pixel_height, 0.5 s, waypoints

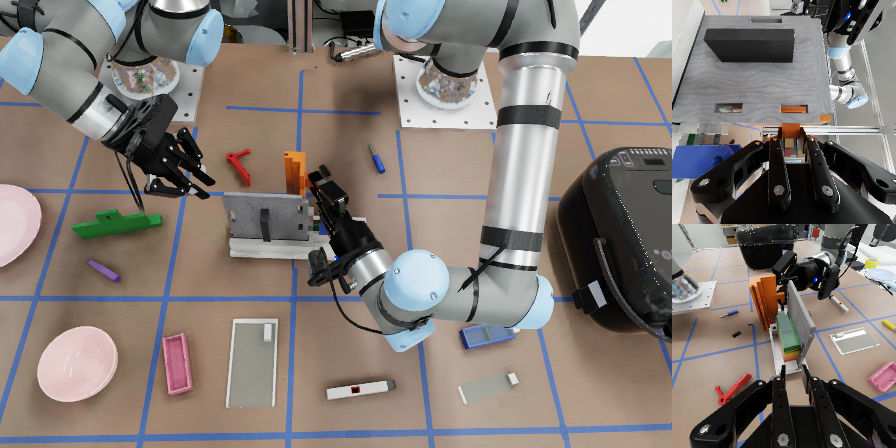R -191 661 421, 64 75 -16, -23 -1 -97, 27. L 6 657 435, -49 0 87, 0 -100 0, 29. Camera 823, 6 88 47, 100 -7 0

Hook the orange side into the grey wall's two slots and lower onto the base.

R204187162500500500501 L314187166500500500472
